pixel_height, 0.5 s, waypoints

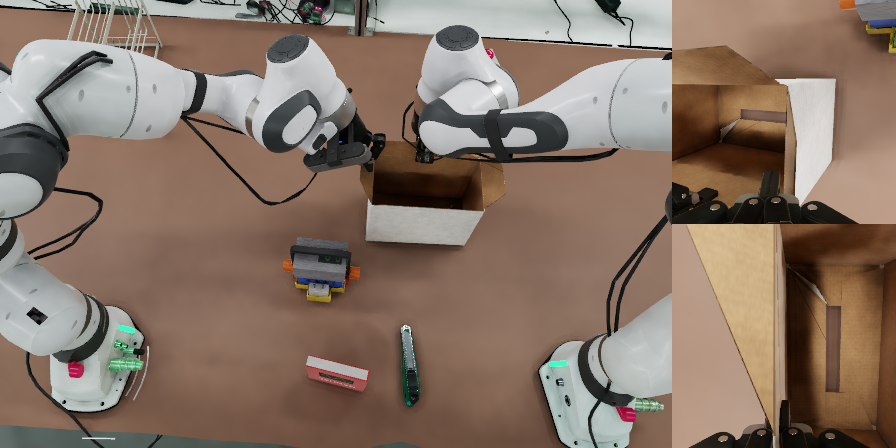R 198 935 614, 0 100 0, -6 0 -100, 4. L 77 882 559, 42 91 -3, -91 42 5, 0. Camera 1110, 1 90 43, 100 -1 0

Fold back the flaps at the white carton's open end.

R420157175500500500497 L365166226500500500500
